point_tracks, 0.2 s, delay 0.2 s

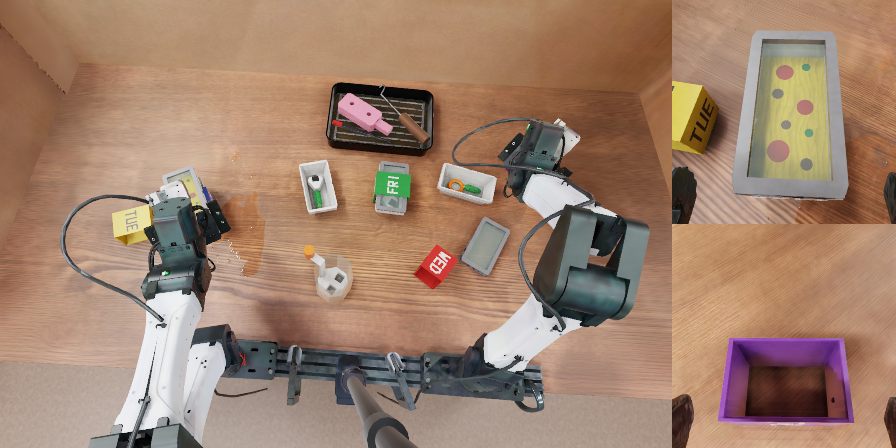R 459 -144 876, 56 -26 79, 68 68 -25, 91. L -299 -17 778, -34 -43 84, 90 -40 16, 94. Camera 858, 1 -37 -93
0: (528.7, 168.6, 0.782)
1: (517.6, 145.4, 0.890)
2: (557.4, 176.6, 0.862)
10: (189.6, 243.4, 0.678)
11: (215.5, 204.6, 0.787)
12: (161.2, 226.9, 0.769)

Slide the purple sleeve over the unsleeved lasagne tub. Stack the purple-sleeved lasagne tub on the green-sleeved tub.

0: (525.6, 171.9, 0.797)
1: (513.5, 149.2, 0.907)
2: (553.1, 179.5, 0.879)
10: (192.8, 245.5, 0.699)
11: (219.2, 209.5, 0.811)
12: (165.5, 229.8, 0.792)
